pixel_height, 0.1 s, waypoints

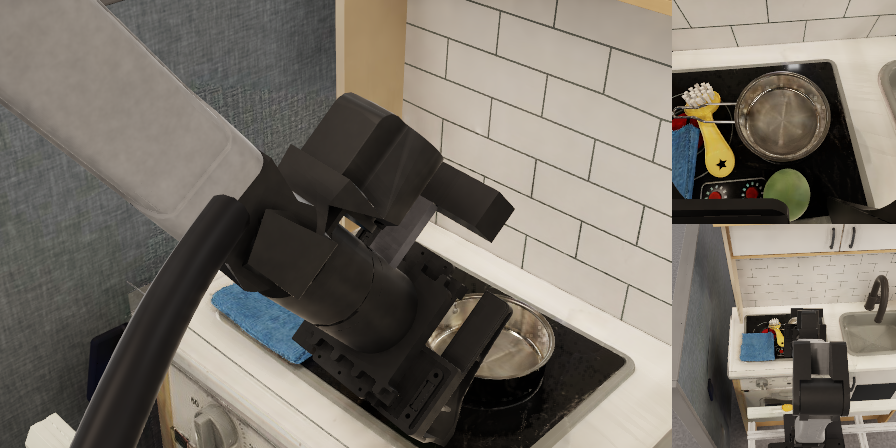R 46 480 497, 51 75 42, 64 0 -77, 74. Camera 502, 0 55 83, 100 0 0

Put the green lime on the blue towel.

R416390025504500495493
